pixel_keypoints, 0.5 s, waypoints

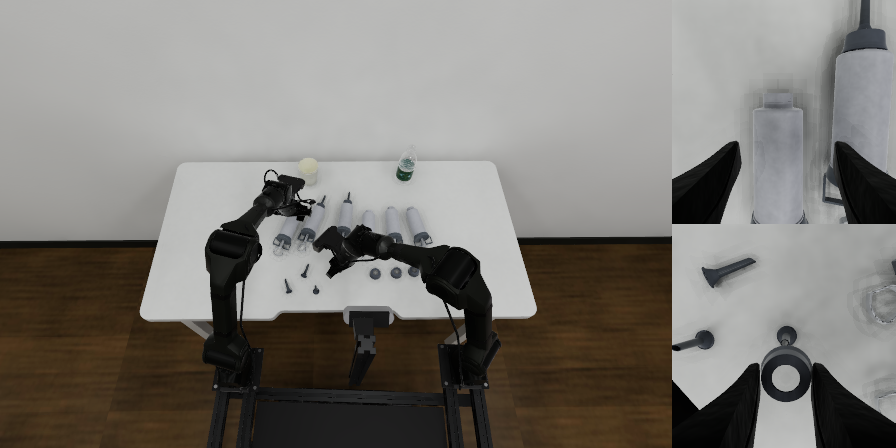R 9 123 1087, -21 38 90, 64 -64 42, 31. L -139 -34 1179, 8 24 97, 96 26 -14, 62. Camera 1079, 0 -50 -87

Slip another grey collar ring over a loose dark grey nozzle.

R510541498497566501505552496 L447468495468487495442478497
